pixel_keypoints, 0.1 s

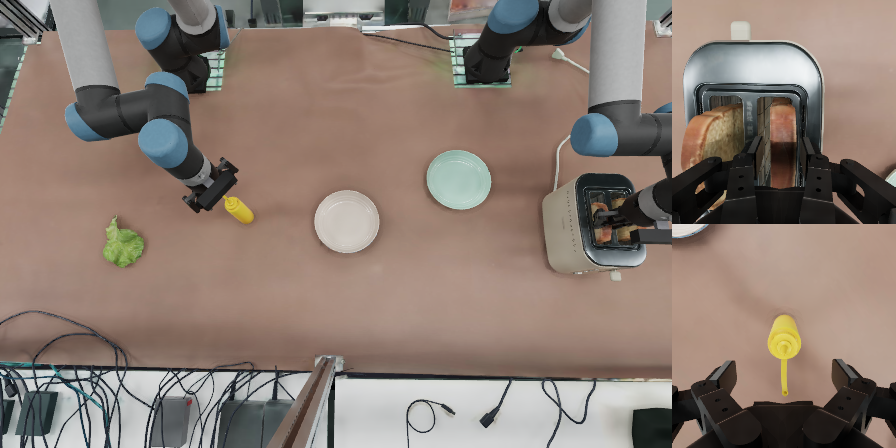R -299 -78 882, 5 25 97, -64 75 -16, 85. L 661 -1 820, 13 26 96, -99 -1 14, 34. Camera 1046, -4 -25 -97

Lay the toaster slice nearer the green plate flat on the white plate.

R367429500401432500371480499 L806479505761500503779501506
